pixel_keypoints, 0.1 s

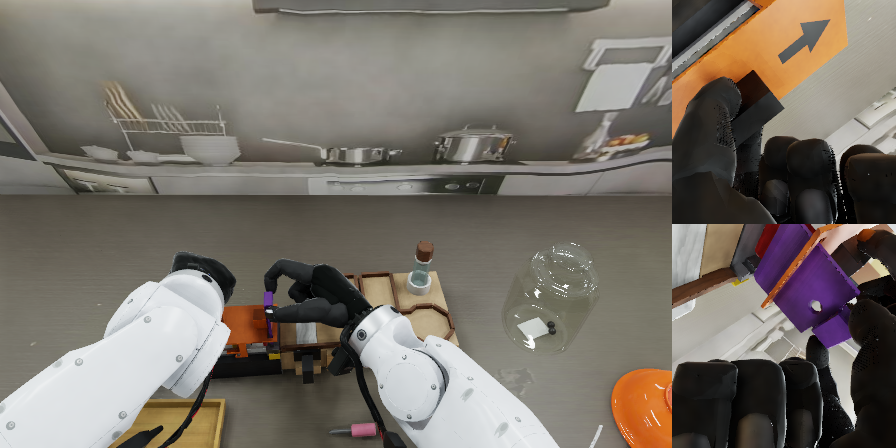R -89 105 693, -98 20 0, 14 67 -73, 22, tips -18 -131 176, -19 -171 174, -13 -137 112, 2 -131 102, 13 -132 90. L -179 136 711, 0 73 69, -13 -68 72, 12, tips 7 135 181, 3 165 177, 2 139 117, 13 138 107, 27 128 86. Camera 682, 1 -73 -68

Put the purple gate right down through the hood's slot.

R520592507437609496438626519i500500500 L360558500377633494376650506t500500500i500500500
